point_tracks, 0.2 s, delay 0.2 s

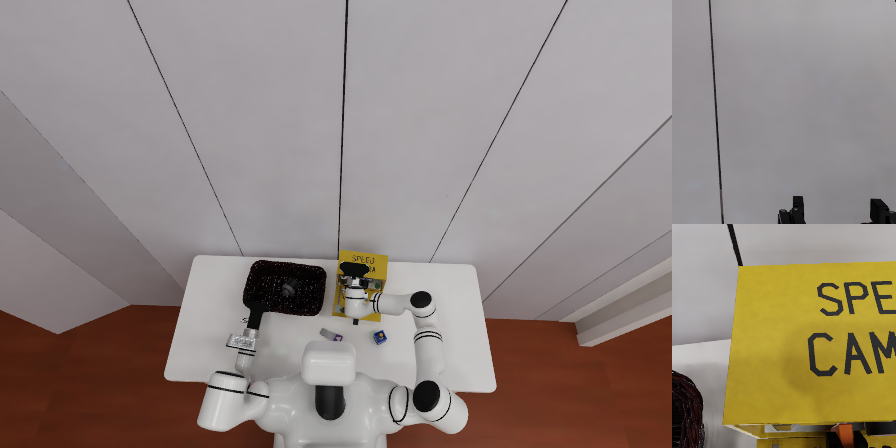R 74 244 1431, 6 6 100, 99 12 -6, 12. L -268 244 1350, 18 -92 34, 98 21 5, 62. Camera 1435, 1 -52 -85
0: (355.1, 291.3, 1.311)
1: (351.1, 286.9, 1.432)
2: (359.4, 288.0, 1.430)
10: (253.7, 324.8, 1.310)
11: (273.3, 293.5, 1.352)
12: (251.1, 289.0, 1.348)

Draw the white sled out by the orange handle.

0: (353.4, 305.3, 1.285)
1: (350.4, 300.0, 1.406)
2: (357.1, 300.9, 1.404)
